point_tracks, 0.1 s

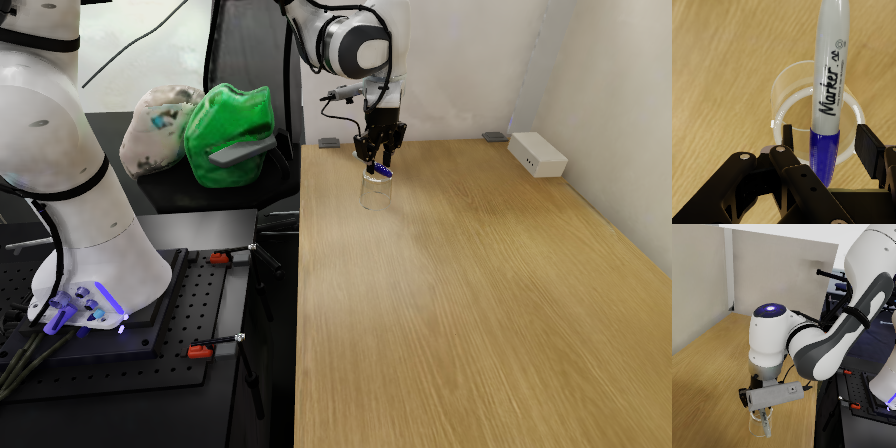R 100 -138 840, 1 78 63, 80 -38 46, 50. Camera 529, -1 -77 -63
0: (381.4, 117.8, 0.765)
1: (366.7, 170.9, 0.824)
2: (388.6, 162.1, 0.856)

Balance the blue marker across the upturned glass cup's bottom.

0: (381.7, 113.7, 0.760)
1: (366.7, 167.4, 0.819)
2: (388.8, 158.7, 0.851)
